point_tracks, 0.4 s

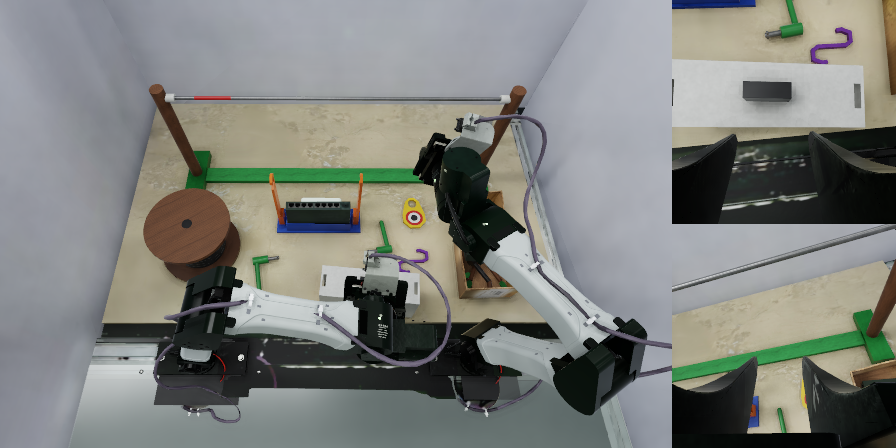R 199 -145 828, 5 -77 64, 96 20 17, 40. L 77 157 842, 10 -40 91, 99 8 -7, 66. Camera 957, 1 -48 -88
0: (440.9, 195.2, 0.752)
1: (420.3, 148.9, 0.823)
2: (447.7, 155.8, 0.833)
10: (372.1, 338.0, 0.733)
11: (394.0, 301.9, 0.839)
12: (352.3, 297.9, 0.845)

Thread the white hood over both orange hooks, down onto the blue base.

0: (442.1, 196.0, 0.748)
1: (427.5, 144.5, 0.810)
2: (453.9, 154.6, 0.823)
10: (371.9, 335.7, 0.733)
11: (392.8, 298.5, 0.839)
12: (350.8, 294.5, 0.843)
